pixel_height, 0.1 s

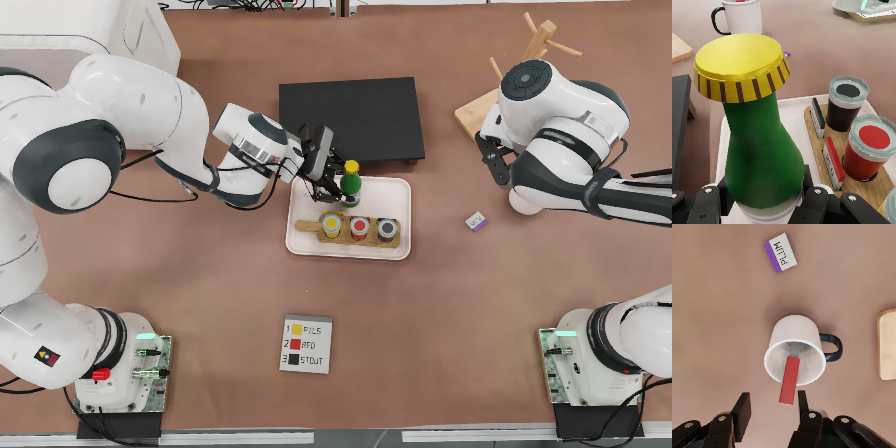R 420 829 424, 43 90 7, -29 7 95, 44. L 25 971 459, 77 61 -19, -24 0 -97, 53. Camera 1037, -1 94 35, 100 2 0

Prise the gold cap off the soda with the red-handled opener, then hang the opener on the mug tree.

R546173182506515477501 L351189063500500501460
